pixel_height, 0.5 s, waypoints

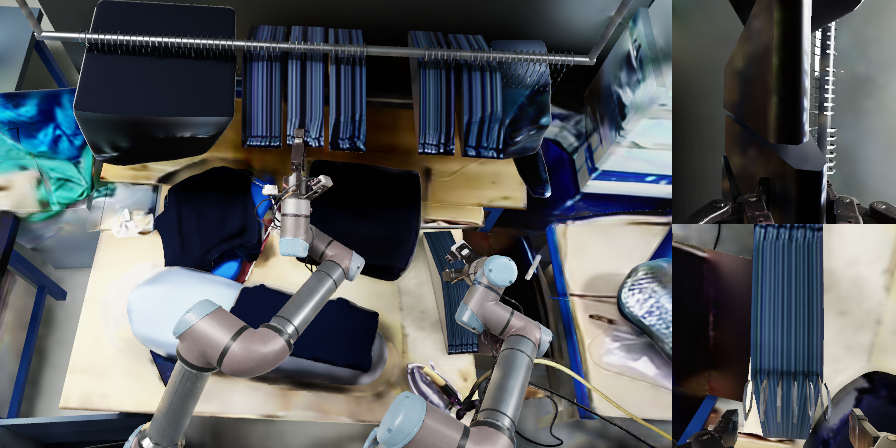R 426 1525 587, -4 94 34, -99 0 -12, 87. L -56 1220 856, 4 -38 93, -3 -93 -38, 42. Camera 1738, 3 90 44, 100 -3 0

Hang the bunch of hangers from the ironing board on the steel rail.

R461274172500500500501 L300135519500500500545
